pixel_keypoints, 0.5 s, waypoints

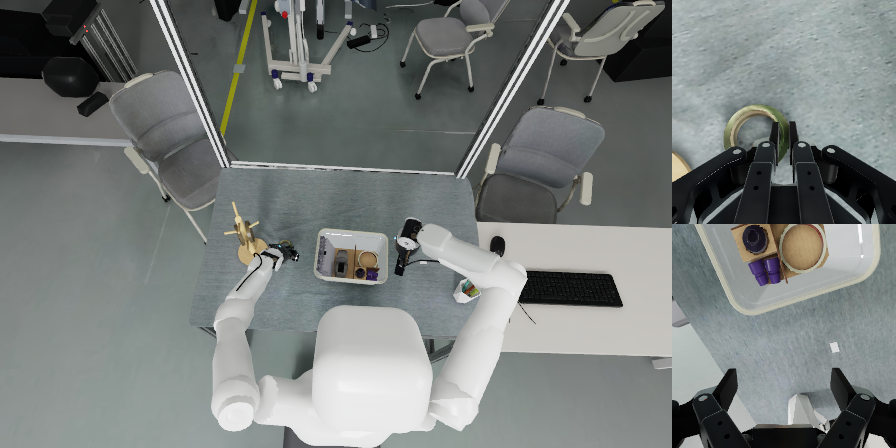R 230 124 1154, 9 49 87, 38 -82 42, 87. L -188 101 1391, 21 -12 97, 93 34 -16, 12. Camera 1291, 2 -48 -88

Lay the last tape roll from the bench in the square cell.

R588533462578575472590529466 L443543487456535488452533487
